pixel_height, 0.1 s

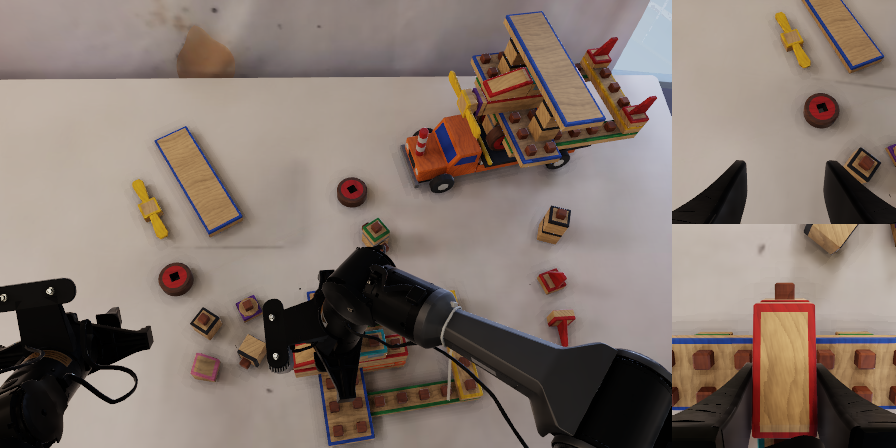R -16 753 218, -17 98 -3, -16 0 99, 31. L -292 657 227, -10 74 67, 99 1 14, 45. Camera 845, 0 88 48, 100 0 0

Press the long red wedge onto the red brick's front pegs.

R326351088500500500469 L094321187500500500501
